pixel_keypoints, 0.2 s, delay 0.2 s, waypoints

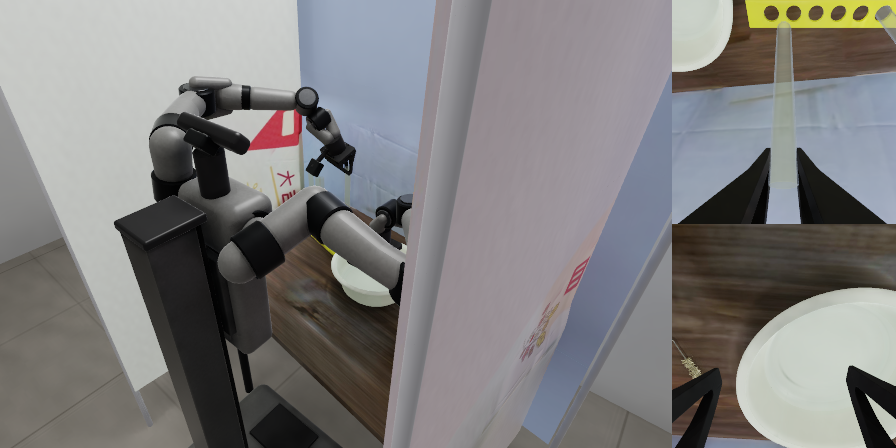R 112 121 1138, 2 83 55, -74 -36 56, 89. L 34 -164 1305, 35 61 71, -58 -46 68, 18. Camera 909, 0 -83 -56

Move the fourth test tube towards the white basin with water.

R543512500558580499526555500 L498381498509422496515427501
